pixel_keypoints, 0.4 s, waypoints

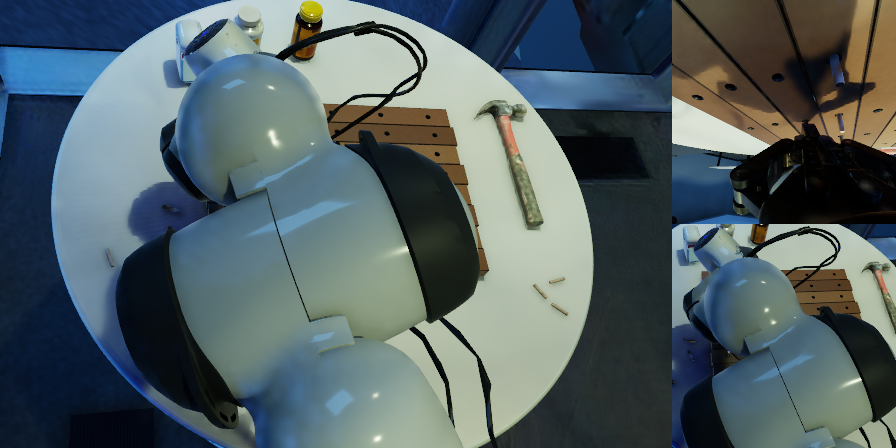R 16 -30 967, 52 57 63, 26 -81 52, 4. Camera 850, 21 -48 -85

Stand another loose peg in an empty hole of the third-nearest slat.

R468399503508481504511466501
